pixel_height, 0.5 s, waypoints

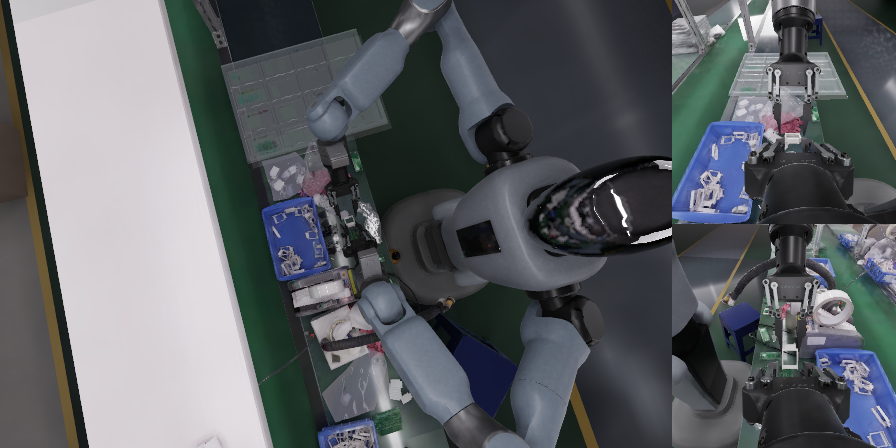R 38 991 157, 19 71 -68, -96 0 -28, 41. L 46 981 131, -19 71 68, 96 0 27, 27. Camera 1200, 0 99 13, 100 0 0

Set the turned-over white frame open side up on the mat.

R347210225500500500501 L351225218500500500493
